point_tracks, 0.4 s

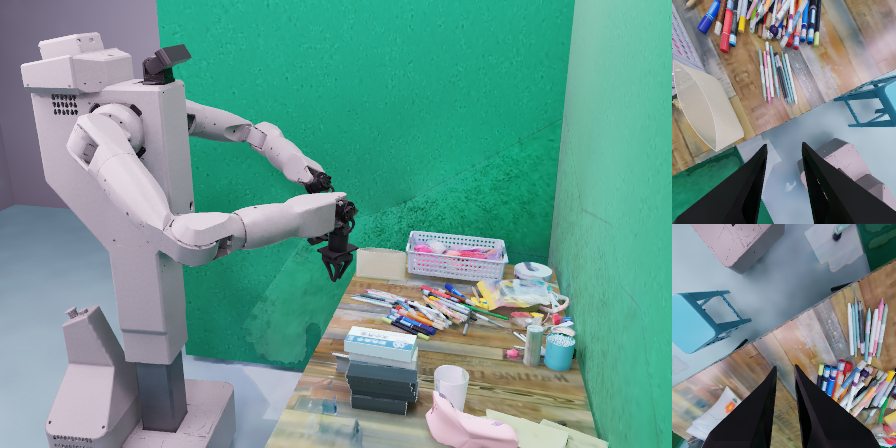R 0 151 1765, -6 91 40, 70 -25 67, 21. L 14 66 1976, 35 94 4, -63 26 -73, 40. Base. Head 0 60. Camera 898, 0 -94 -34
0: (338.7, 238.6, 1.717)
1: (331.0, 278.5, 1.751)
2: (340.9, 274.2, 1.779)
10: (327.4, 209.5, 1.971)
11: (334.5, 247.1, 1.954)
12: (346.2, 241.7, 1.998)
base: (0.000, 0.000, 0.000)
head: (0.000, 1.042)

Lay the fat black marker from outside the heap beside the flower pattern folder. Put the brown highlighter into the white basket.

0: (338.6, 238.6, 1.717)
1: (331.0, 278.5, 1.751)
2: (341.0, 274.2, 1.779)
10: (327.4, 209.5, 1.971)
11: (334.6, 247.1, 1.954)
12: (346.2, 241.7, 1.998)
base: (0.021, -0.001, 0.000)
